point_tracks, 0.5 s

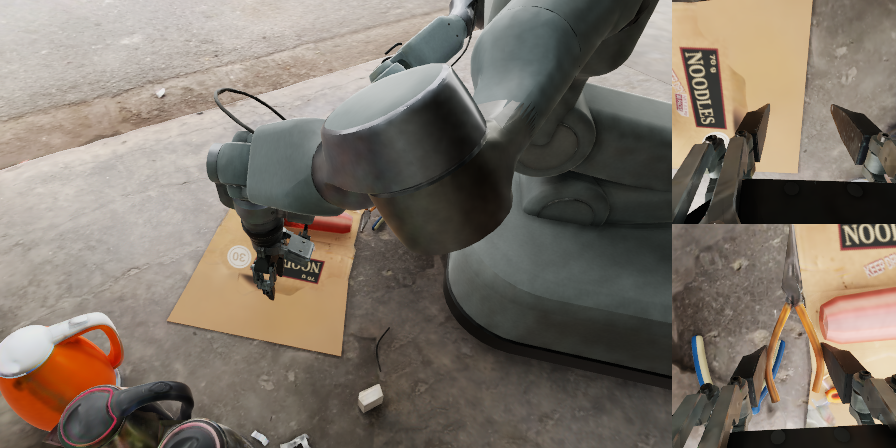R 95 -65 1096, -11 89 43, -97 -20 16, 50. L -117 119 808, 1 68 73, -19 72 -67, 56. Camera 869, -1 -68 -73
0: (379.1, 155.8, 1.044)
1: (384.9, 202.0, 1.090)
2: (359.1, 197.0, 1.102)
10: (267.8, 245.4, 0.721)
11: (270.3, 301.3, 0.783)
12: (281.4, 269.8, 0.834)

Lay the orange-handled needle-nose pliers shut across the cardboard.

0: (381.4, 138.4, 1.091)
1: (372.9, 181.1, 1.143)
2: (364.8, 176.8, 1.156)
10: (267.8, 245.4, 0.721)
11: (270.2, 301.5, 0.783)
12: (281.4, 269.5, 0.834)
